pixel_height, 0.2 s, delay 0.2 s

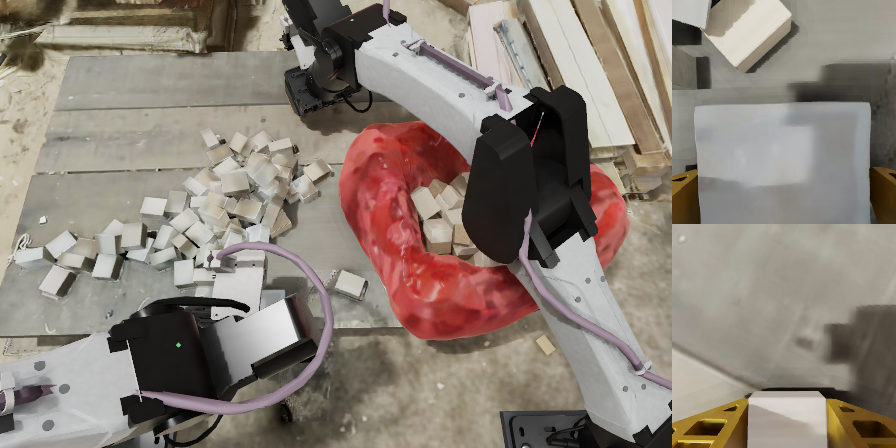R -37 529 472, -27 85 45, 88 3 47, 34. L -107 533 97, 1 90 44, 100 -1 0, 79. Camera 554, 1 91 40, 100 -1 0

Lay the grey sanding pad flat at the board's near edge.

R313098017500499497496 L248320016502498502495
